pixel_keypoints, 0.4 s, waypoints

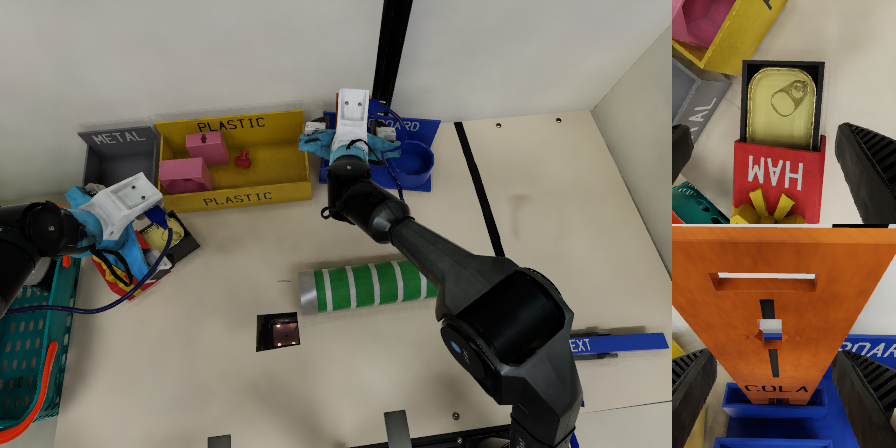R 26 -181 729, 3 -56 83, 100 8 1, 77. L -316 17 655, 4 5 100, 66 75 -7, 91. Camera 706, 2 -42 -91

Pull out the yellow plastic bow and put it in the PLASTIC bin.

R514395488486350489542357488 L270504526335555515294478525
